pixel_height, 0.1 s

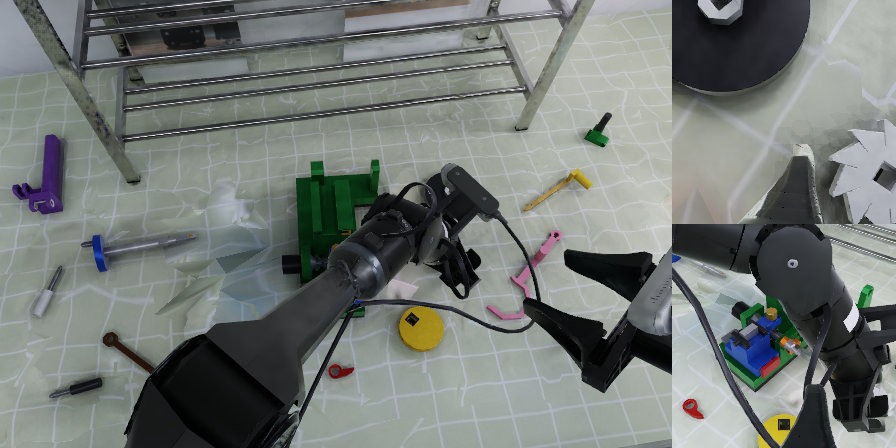R 210 453 181, -65 43 63, 69 -2 73, 60. L 157 654 317, 40 87 30, 61 0 -79, 63. Camera 676, 0 88 48, 100 0 0

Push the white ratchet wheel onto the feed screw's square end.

R559285223500500500499 L447249022500500501497
